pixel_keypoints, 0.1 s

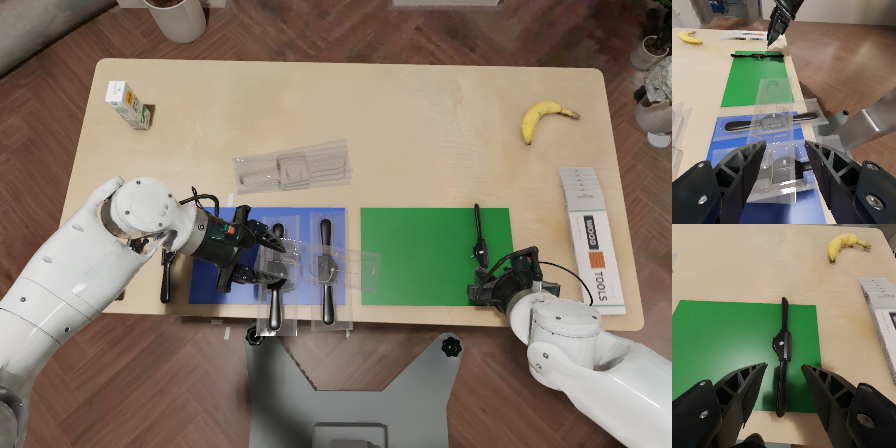R 294 92 787, 0 -27 96, 100 -2 -1, 42. L -108 70 757, 70 37 61, -16 92 -36, 45. Camera 854, -1 -29 -96

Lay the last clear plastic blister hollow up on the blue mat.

R684617500640574500676573500 L380524499435583500443536498
